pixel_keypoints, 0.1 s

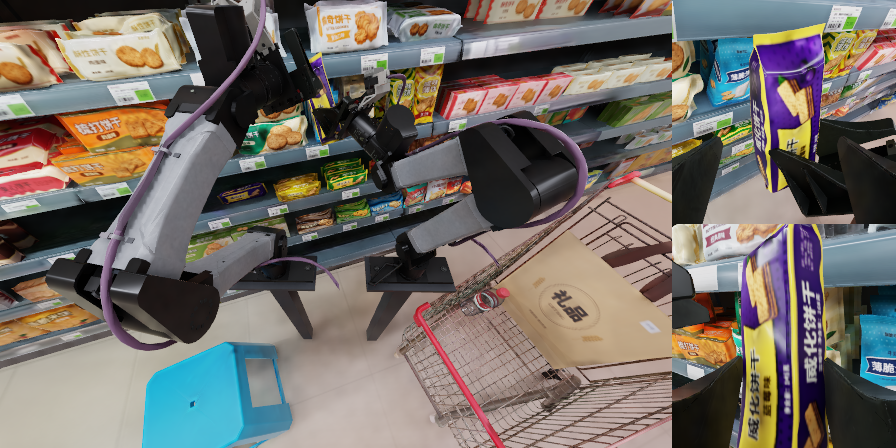R -26 -283 535, -67 -74 7, 62 -50 60, 56. L -76 -291 472, 33 -68 66, 87 -4 -49, 86. Camera 441, -1 -61 -79

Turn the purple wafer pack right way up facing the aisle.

R521382509480334517498327509 L436327500486286497446313504
